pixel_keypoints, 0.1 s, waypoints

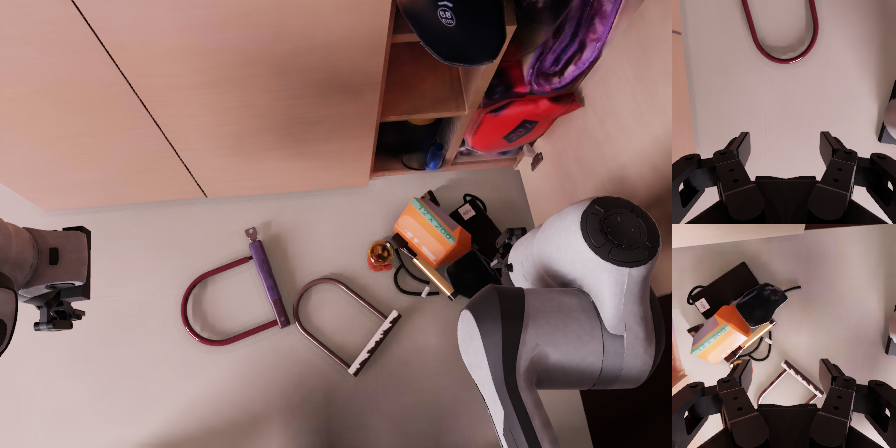R 247 93 785, -1 27 96, 6 96 -27, 61. L -391 99 799, -1 29 96, 13 95 -29, 62. Camera 1098, -1 -30 -95

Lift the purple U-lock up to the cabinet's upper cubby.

R693585445653541447671611471 L266568577303625567287574560
